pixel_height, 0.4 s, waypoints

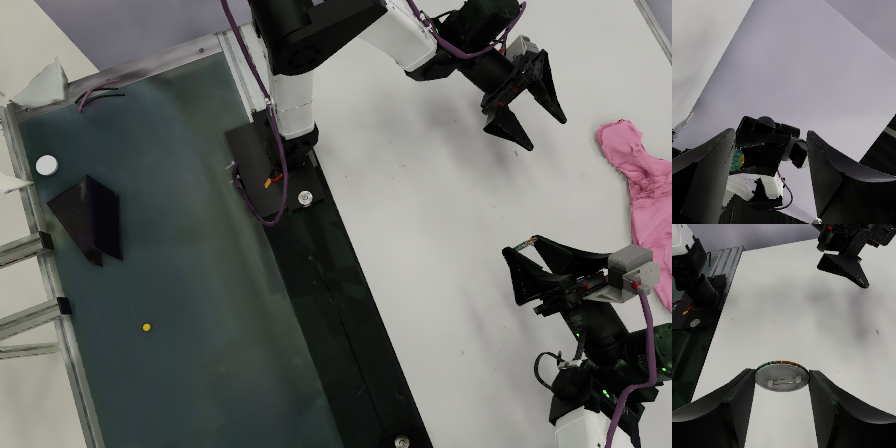R 268 638 100, -42 11 90, 90 21 39, 43. L 310 651 287, 80 24 -55, 46 -83 30, 59. Camera 814, 0 98 21, 100 0 0

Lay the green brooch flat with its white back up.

R523254161486500495489 L523093136508465533501
